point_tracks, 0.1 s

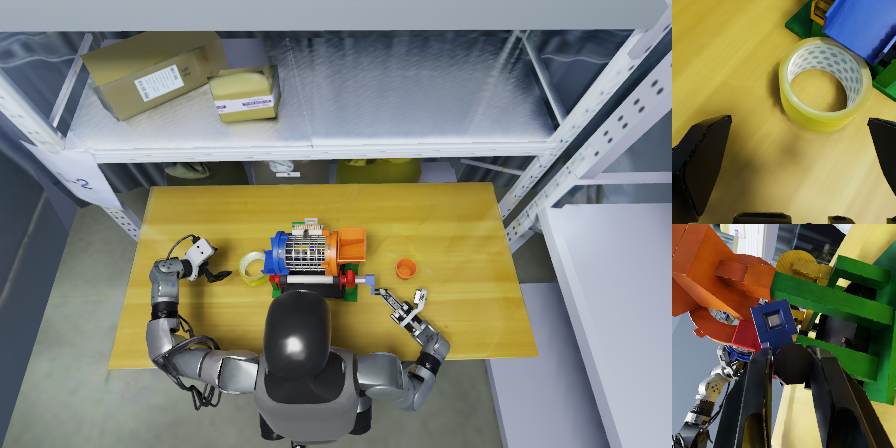R 127 189 1046, -69 -69 22, 10 22 97, 18. L -323 106 1056, 59 -8 80, 59 72 -37, 80. Camera 1116, 2 -46 -89
0: (413.1, 323.8, 1.020)
1: (381.7, 291.3, 1.028)
2: (381.4, 291.9, 1.065)
10: (182.1, 269.1, 0.960)
11: (230.0, 275.3, 1.038)
12: (213.1, 248.4, 1.074)

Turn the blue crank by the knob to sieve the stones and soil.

0: (413.9, 322.9, 0.995)
1: (381.6, 289.8, 1.012)
2: (381.4, 290.1, 1.031)
